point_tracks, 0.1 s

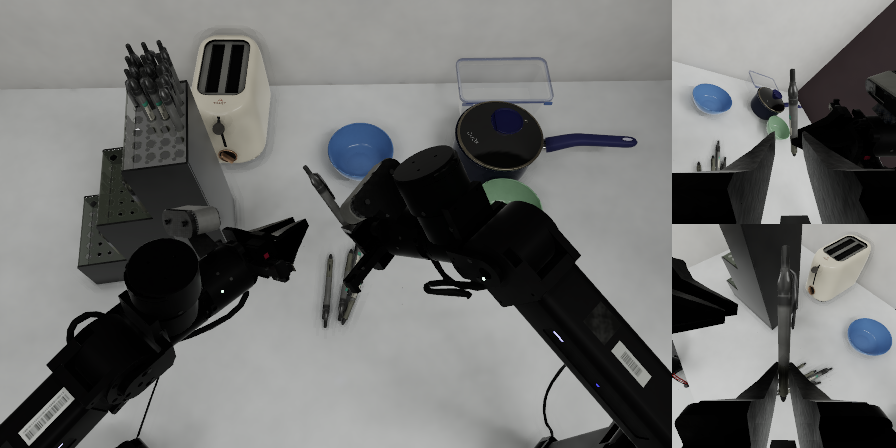R 20 5 662, -60 -5 80, 59 -69 41, 10. L -50 4 626, 69 -52 51, 62 6 -78, 25. Camera 902, -1 -44 -90
0: (421.7, 233.4, 0.566)
1: (345.3, 235.9, 0.656)
2: (359.0, 219.4, 0.668)
10: (213.4, 284.9, 0.565)
11: (305.3, 228.3, 0.609)
12: (284.1, 225.8, 0.644)

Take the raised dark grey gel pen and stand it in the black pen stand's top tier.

0: (421.6, 232.6, 0.566)
1: (347.6, 231.8, 0.658)
2: (356.9, 220.8, 0.666)
10: (219.8, 284.8, 0.569)
11: (310.6, 227.4, 0.611)
12: (289.4, 225.7, 0.647)
